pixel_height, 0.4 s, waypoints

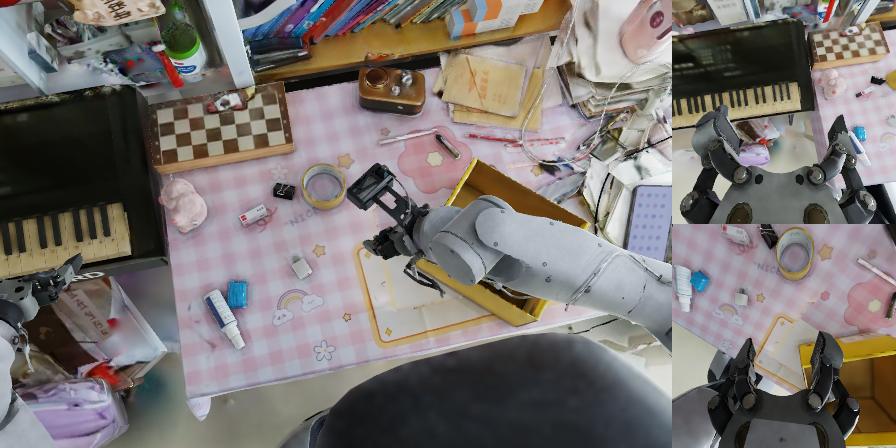R 82 872 250, -40 86 31, 71 8 70, 83. L -453 793 181, -6 59 81, 100 2 6, 121. Camera 1032, 0 96 28, 100 0 0

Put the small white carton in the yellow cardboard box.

R292212135512519510501
